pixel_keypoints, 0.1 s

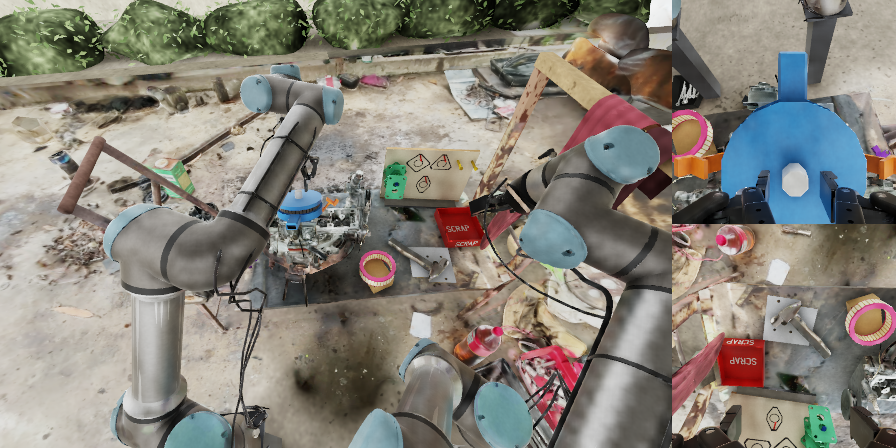R 360 -32 672, -3 19 98, -99 10 -5, 88. L -114 -108 868, 4 88 47, -100 0 9, 44. Camera 924, -2 -63 -77

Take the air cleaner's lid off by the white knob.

L458392505454452504472452505
